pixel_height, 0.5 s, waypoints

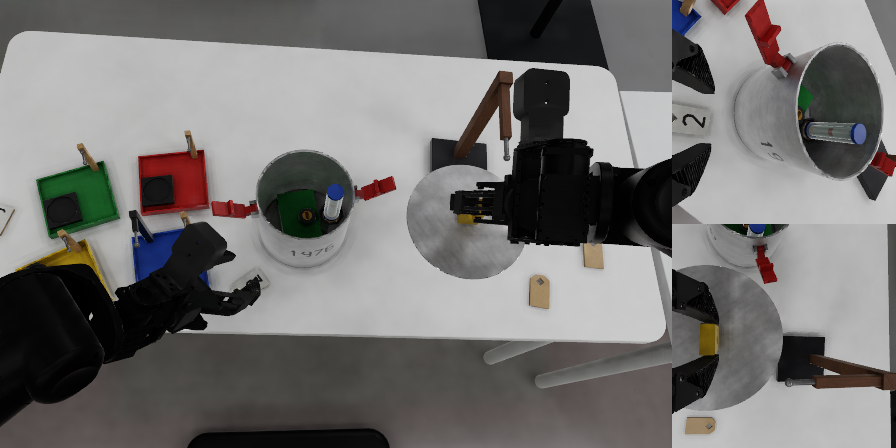R 256 684 301, 2 92 38, 100 0 -5, 30. L -77 850 248, 45 74 50, 71 4 -70, 45. Camera 962, 8 93 36, 100 -8 0

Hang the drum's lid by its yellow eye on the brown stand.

R514175279499501501470 L241285037492512504501
